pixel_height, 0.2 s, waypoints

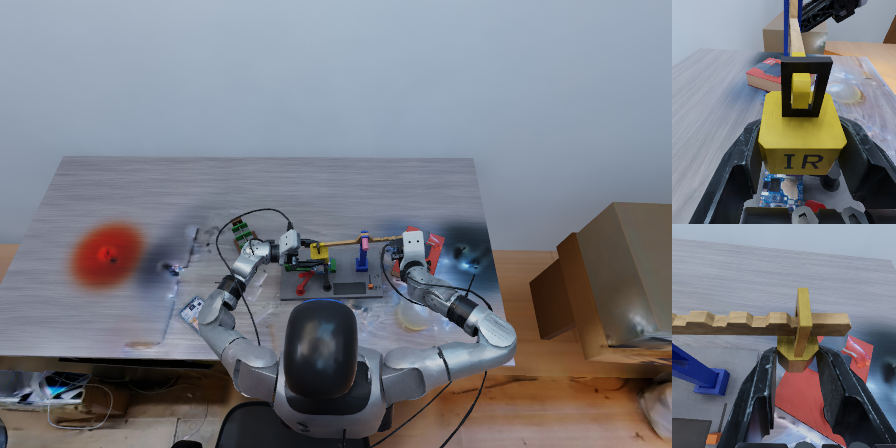R 165 889 442, -5 51 86, 100 -3 8, 26. L -59 907 428, 97 21 9, 9 -1 -100, 46. Camera 1049, -2 87 50, 100 2 0

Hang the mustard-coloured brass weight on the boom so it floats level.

R402244163501499500474 L321253145500500500456
